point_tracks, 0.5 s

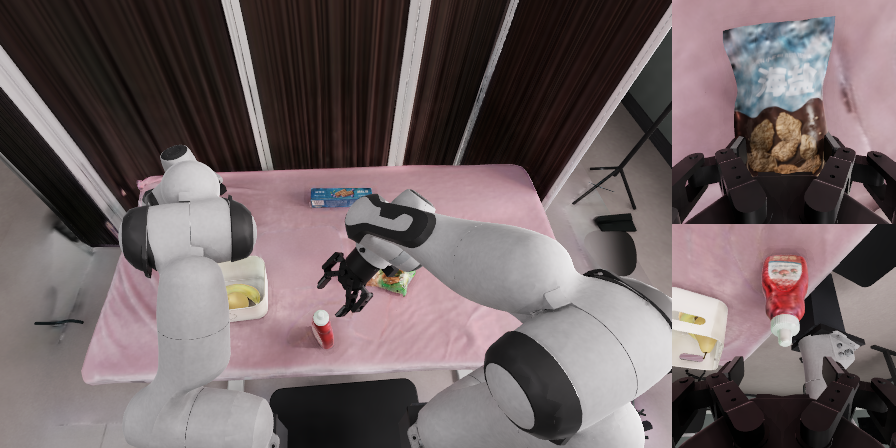R -13 181 952, -59 72 37, 53 69 -50, 78. L -410 3 1292, 3 58 82, 78 50 -38, 68. Camera 1102, -2 -57 -82
0: (361.0, 265.5, 0.907)
1: (320.1, 283.8, 0.976)
2: (341.3, 315.7, 0.927)
10: (199.0, 202.0, 1.194)
11: (219.5, 231.6, 1.275)
12: (201.7, 218.3, 1.309)

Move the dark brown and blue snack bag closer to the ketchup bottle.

0: (361.0, 265.4, 0.907)
1: (320.2, 283.7, 0.976)
2: (341.4, 315.7, 0.928)
10: (223.6, 203.6, 1.191)
11: (242.5, 233.1, 1.273)
12: (224.0, 219.6, 1.306)
